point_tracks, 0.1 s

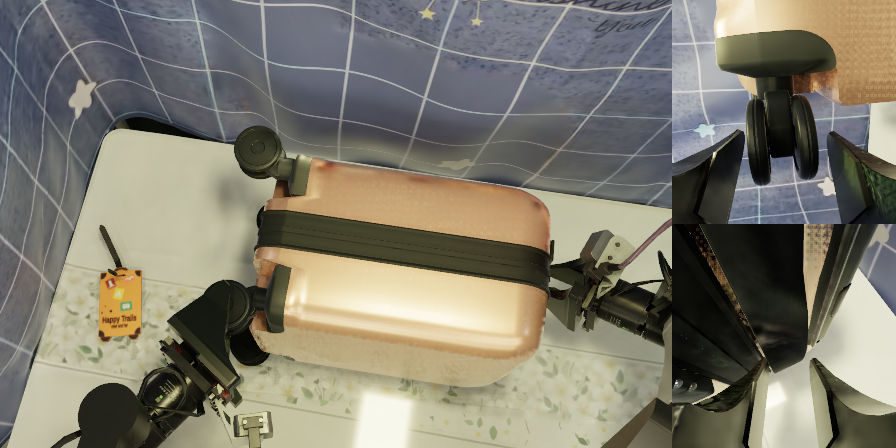R 286 79 959, -79 -38 49, 56 -76 32, 33. L -131 96 815, 67 -64 38, -10 44 89, 67. Camera 1062, 0 -35 -94
0: (628.4, 319.8, 0.901)
1: (533.4, 296.2, 0.951)
2: (551.4, 266.1, 0.968)
10: (145.5, 379.2, 0.769)
11: (226.1, 317.3, 0.854)
12: (222.6, 292.5, 0.776)

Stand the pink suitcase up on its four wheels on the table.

0: (621.6, 318.7, 0.897)
1: (526.8, 293.8, 0.945)
2: (545.1, 263.4, 0.961)
10: (150.1, 380.9, 0.769)
11: (229.9, 316.1, 0.852)
12: (224.3, 292.4, 0.772)
